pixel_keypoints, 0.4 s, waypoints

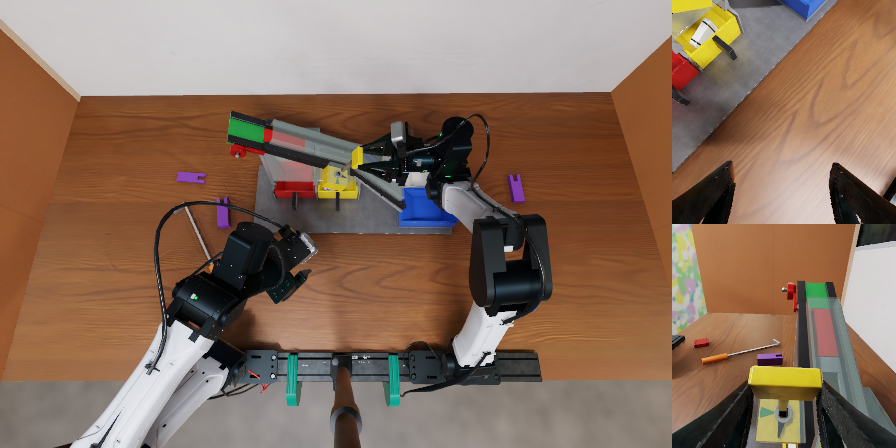R 58 -138 741, -100 -1 2, 1 -95 32, 39. L -77 76 705, 48 -11 87, 63 74 -25, 58. Camera 891, -1 -32 -95

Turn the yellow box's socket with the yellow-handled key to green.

R583405501526409510526397494 L422578500474581499449533501
